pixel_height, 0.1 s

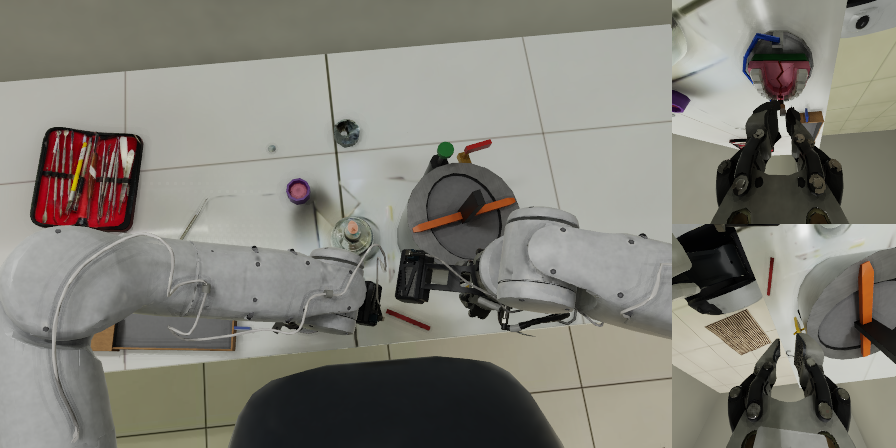R 196 799 113, -9 100 2, 17 0 99, 20. L -73 922 104, -26 96 4, -16 0 -99, 7. Camera 993, 0 97 26, 100 0 0

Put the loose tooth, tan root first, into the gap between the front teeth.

R467288194500500500499 L293303071500501501495
